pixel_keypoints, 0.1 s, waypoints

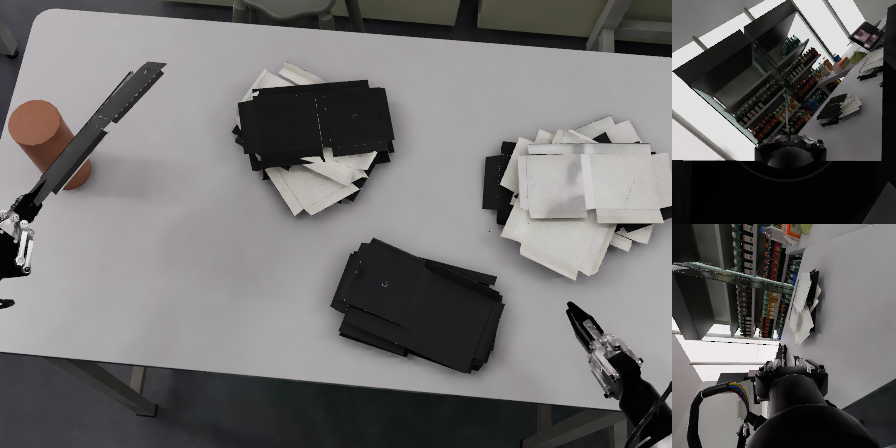R 308 115 1027, -44 -73 51, 20 48 86, 25. L -366 -49 986, 39 -80 46, 64 60 49, 1. Camera 1117, 0 -36 -93

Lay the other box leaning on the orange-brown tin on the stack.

R794748500736623502734641498 L192564516261461507253448508
